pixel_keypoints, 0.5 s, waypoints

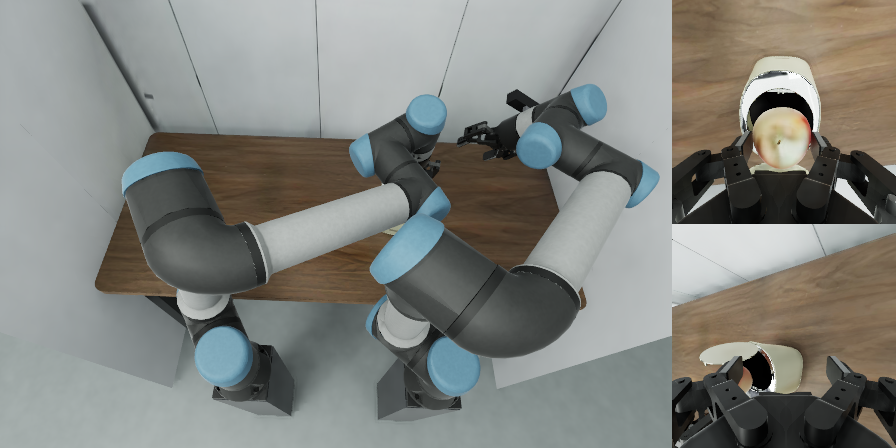R 350 -190 966, -45 13 89, 87 30 39, 85. L 185 -126 985, 5 29 96, -98 -19 10, 59. Camera 1010, 1 -50 -87

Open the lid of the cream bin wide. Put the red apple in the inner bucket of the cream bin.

R676366500621378500650401500 L576409547562437540576440544
